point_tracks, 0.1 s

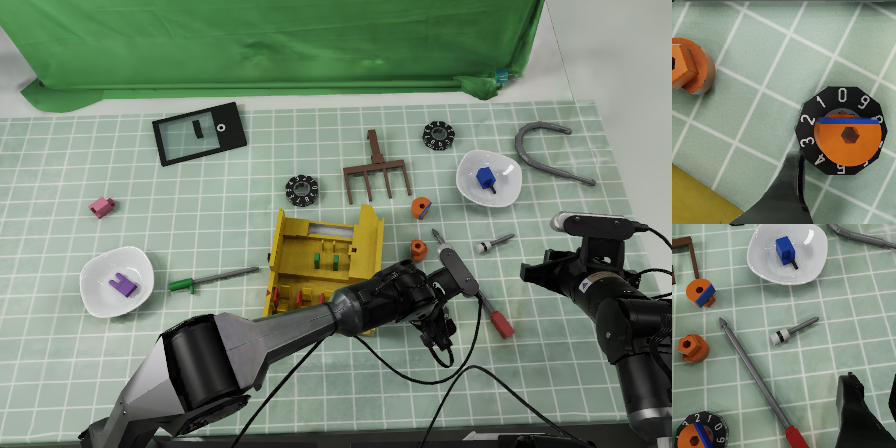R 321 50 706, 7 -23 97, 100 6 -6, 24. L 153 144 816, 30 26 92, 47 79 -38, 67. Camera 860, 0 -44 -90
0: (596.0, 288.8, 0.590)
1: (543.6, 257.7, 0.707)
2: (574.9, 259.6, 0.705)
10: (417.1, 301.9, 0.706)
11: (442.5, 333.4, 0.799)
12: (413.8, 288.3, 0.833)

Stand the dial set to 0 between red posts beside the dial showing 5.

0: (596.1, 288.8, 0.590)
1: (544.0, 257.7, 0.707)
2: (574.6, 259.5, 0.705)
10: (414.5, 296.2, 0.709)
11: (440.7, 335.9, 0.797)
12: (412.9, 280.8, 0.838)
